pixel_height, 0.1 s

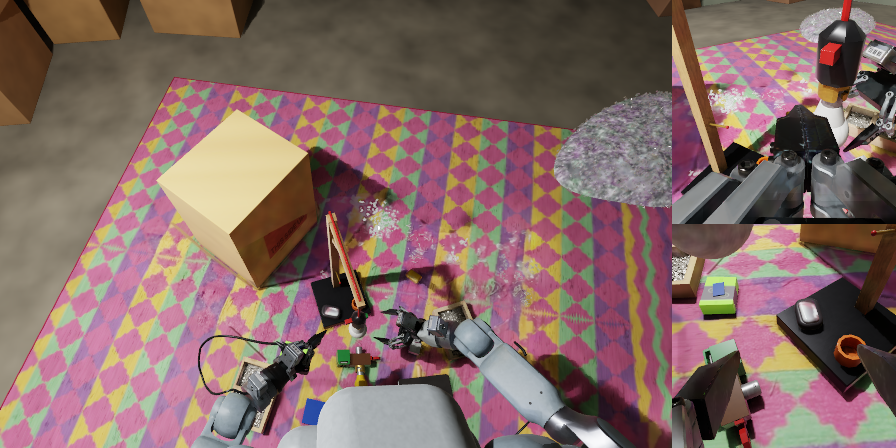R 98 1287 355, -77 57 28, 31 -4 95, 79. L -58 1130 292, 68 22 70, 72 -2 -70, 0. Camera 1476, -2 88 48, 100 2 0

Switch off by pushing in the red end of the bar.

R385329203502502506501 L329339357503507498500
